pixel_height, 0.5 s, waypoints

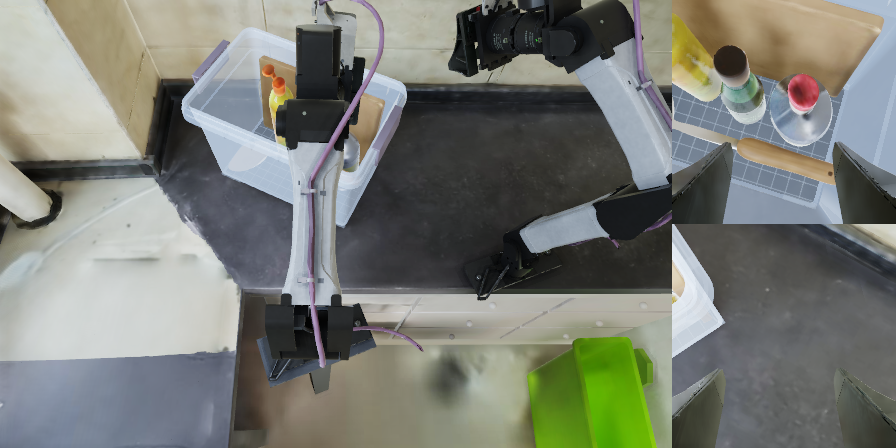R 246 556 610, -41 62 67, 86 1 51, 56. L 5 572 517, 13 54 83, 99 0 -15, 52. Camera 895, 2 90 44, 100 -2 0

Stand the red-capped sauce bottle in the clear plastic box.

R465057338500500500501 L327094339504494500501
